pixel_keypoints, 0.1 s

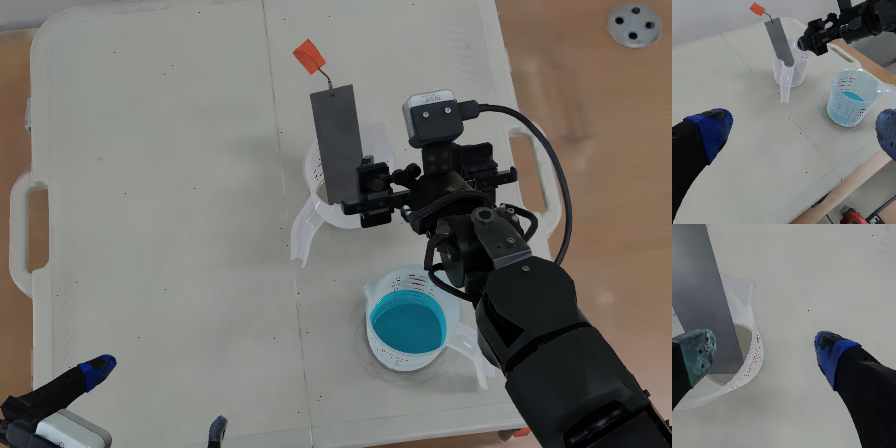R 67 -66 915, -26 -44 86, 96 -20 18, 62. L -130 127 689, 47 -68 57, 88 42 -23, 93. Camera 913, 0 -37 -93

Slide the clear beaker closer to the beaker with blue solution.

R606480508525414506598393507
